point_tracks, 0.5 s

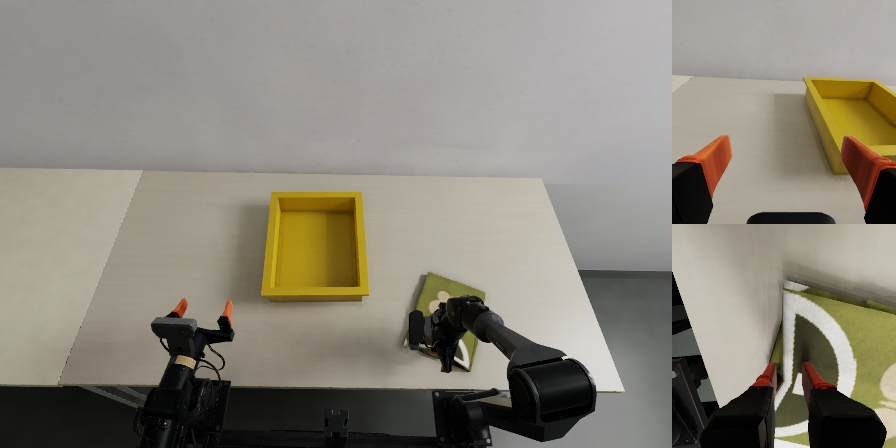R 252 307 955, -7 57 81, 13 -81 58, 25. L -297 188 862, 7 -67 74, 100 3 -8, 100. Camera 996, 2 -56 -83
0: (450.9, 328.5, 0.857)
1: (435.9, 354.0, 0.942)
2: (435.4, 336.4, 0.968)
10: (186.8, 355.0, 0.774)
11: (231.5, 307.4, 0.857)
12: (180.7, 305.1, 0.867)

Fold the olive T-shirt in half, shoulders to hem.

0: (456.1, 321.9, 0.817)
1: (439.7, 348.8, 0.903)
2: (440.0, 326.7, 0.933)
10: (186.8, 355.0, 0.774)
11: (231.5, 307.4, 0.857)
12: (180.7, 305.1, 0.866)
